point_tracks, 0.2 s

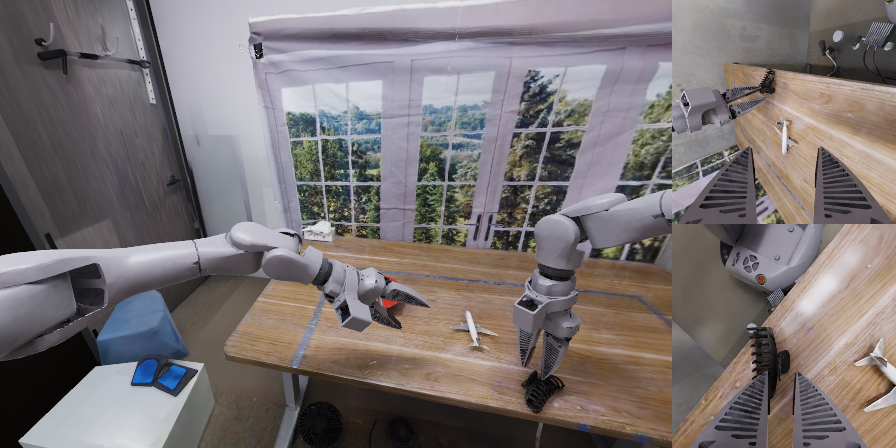R 459 329 623, 7 95 31, -47 -24 85, 32. L 173 209 634, 82 45 36, -57 69 44, 82. Base. Camera 616, -1 -91 -42
0: (544.5, 323.5, 0.586)
1: (548.5, 375.0, 0.601)
2: (524.0, 359.4, 0.645)
10: (370.3, 295.3, 0.591)
11: (395.3, 325.1, 0.656)
12: (425.6, 301.2, 0.611)
base: (0.000, 0.000, 0.000)

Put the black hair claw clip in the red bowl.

0: (544.8, 324.5, 0.586)
1: (543.9, 372.6, 0.611)
2: (528.8, 363.2, 0.637)
10: (370.7, 295.5, 0.591)
11: (395.5, 325.4, 0.656)
12: (426.2, 301.3, 0.611)
